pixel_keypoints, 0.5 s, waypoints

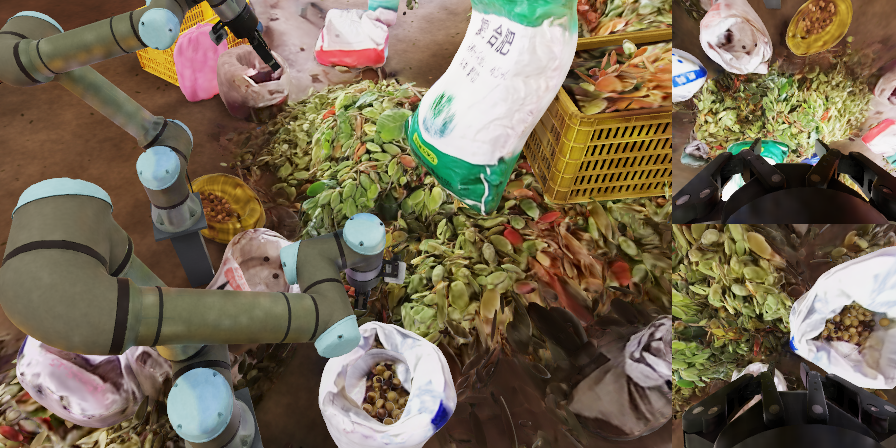R 65 169 1037, 5 50 86, -13 86 -49, 44. L -174 -451 1190, 45 42 79, -36 -72 60, 88. Camera 1368, 1 -65 -76

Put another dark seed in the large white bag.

R499525712497546686498571691
